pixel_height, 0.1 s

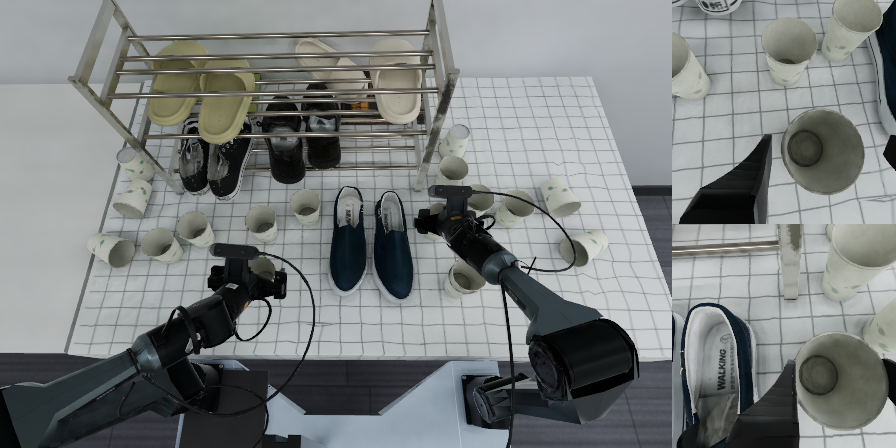R 229 784 365, 2 80 60, 100 1 -4, 72. L -176 743 222, 11 80 58, 99 -5 -12, 98. Camera 869, -2 91 41, 100 2 0

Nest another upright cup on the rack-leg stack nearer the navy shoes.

R443218098499500499499 L256269139499500501501
